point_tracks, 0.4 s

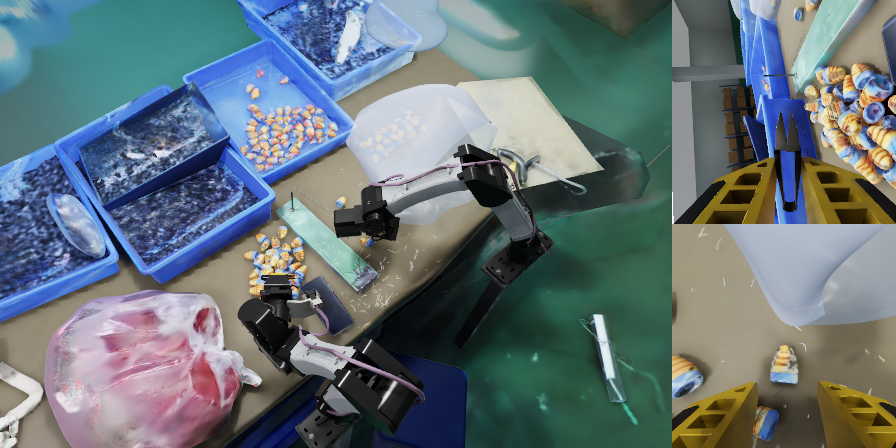R 119 4 1335, 13 5 99, 97 22 -14, 42. L -130 130 1153, 0 -64 77, 3 77 64, 16. Camera 1188, 0 -53 -85
0: (378.0, 223.3, 1.216)
1: (368.9, 223.0, 1.339)
2: (391.2, 228.1, 1.331)
10: (275.2, 320.9, 1.061)
11: (281.1, 285.5, 1.164)
12: (279.5, 274.6, 1.141)

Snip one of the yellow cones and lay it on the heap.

0: (376.0, 227.6, 1.250)
1: (368.1, 226.9, 1.373)
2: (389.3, 232.2, 1.364)
10: (275.7, 321.7, 1.062)
11: (281.4, 286.2, 1.166)
12: (279.7, 275.3, 1.142)
